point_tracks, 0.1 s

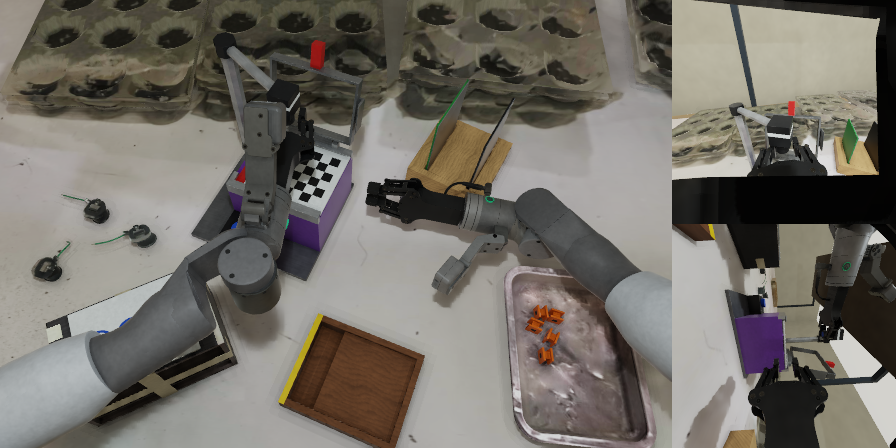R 59 -46 770, -97 -21 12, 0 -51 -86, 25. L -66 -151 687, 12 -83 54, 99 11 -6, 31. Camera 752, 0 -51 -86
0: (450.5, 210.0, 0.756)
1: (372.9, 202.3, 0.790)
2: (374.8, 186.2, 0.751)
10: (272.1, 183.0, 0.622)
11: (306.9, 117.1, 0.685)
12: (271.0, 113.6, 0.688)

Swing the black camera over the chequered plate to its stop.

0: (450.5, 210.0, 0.756)
1: (372.9, 202.4, 0.790)
2: (374.8, 186.0, 0.751)
10: (274.6, 183.3, 0.622)
11: (309.6, 117.5, 0.685)
12: (273.4, 113.8, 0.688)
